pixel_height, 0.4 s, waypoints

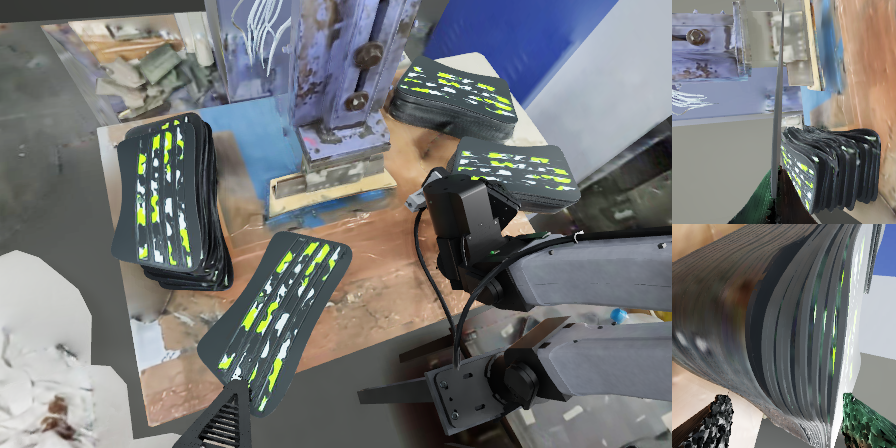R 317 524 298, 52 44 73, 23 -90 37, 55. L -34 418 11, 23 22 95, -6 98 -21, 1. Camera 574, 13 90 41, 99 -14 0

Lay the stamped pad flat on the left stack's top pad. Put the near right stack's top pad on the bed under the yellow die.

R487199050500500500501 L173322177509457503499
